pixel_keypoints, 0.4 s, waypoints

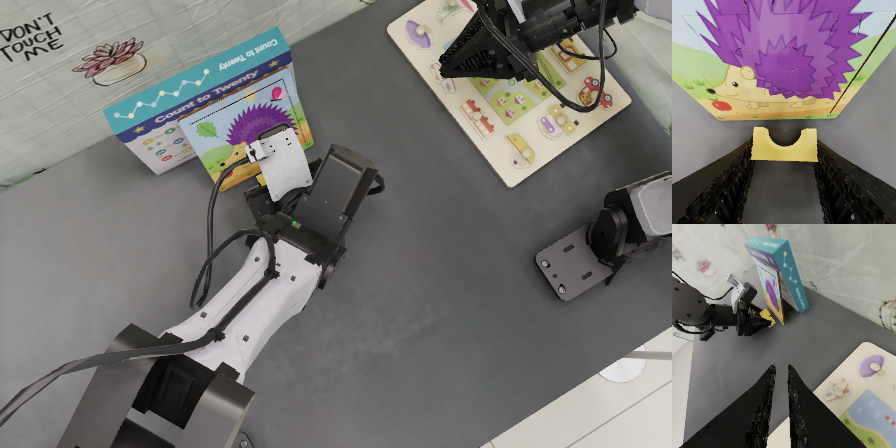R 134 -186 712, -81 30 51, 8 -80 60, 16. L -69 -55 805, -27 -41 87, 90 -42 9, 58. Camera 801, 0 -19 -98

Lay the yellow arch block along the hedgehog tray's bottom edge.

R715190500615280499614247502 L461483495457411491417442492
